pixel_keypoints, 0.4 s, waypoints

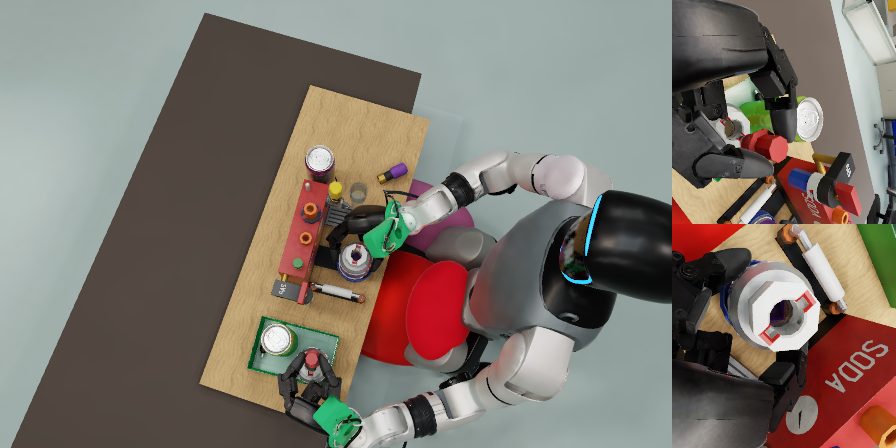R 36 78 1052, -17 85 50, -97 -23 7, 63, tips -1 47 136, -4 122 128, -42 41 60. L -41 233 910, 5 -88 47, 100 5 -1, 19, tips 5 -72 128, 1 -101 124, -42 -41 59. Camera 1110, 0 -26 -97

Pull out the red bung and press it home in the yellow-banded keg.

R529481500527561501508554498t500500500m500500500 L473819507480709510468709509i500500500
